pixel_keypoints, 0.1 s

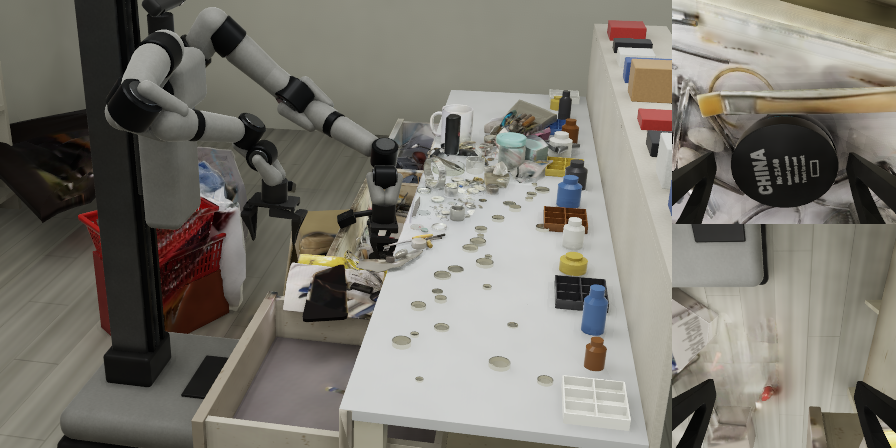R -138 29 2016, -4 92 39, 98 12 -18, 89. L 109 73 2201, -4 92 38, -3 -38 92, 83. Camera 775, 0 -92 -39

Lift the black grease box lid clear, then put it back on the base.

L548458495544513497547541494
